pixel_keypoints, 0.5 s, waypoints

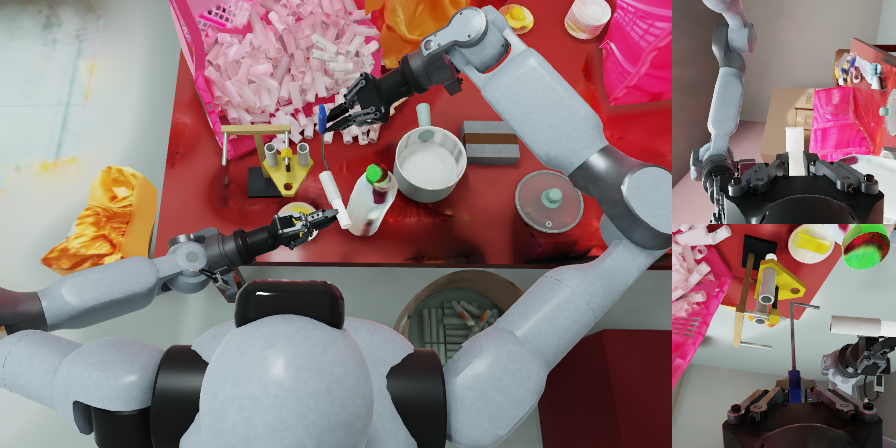R -19 -173 979, -81 39 44, 29 91 -28, 14. L 2 -19 1007, 94 -34 -4, 17 37 91, 16. Camera 1208, 1 -36 -93

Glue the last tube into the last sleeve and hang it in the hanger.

R546305500488348498491363502 L421511483482471487482474500
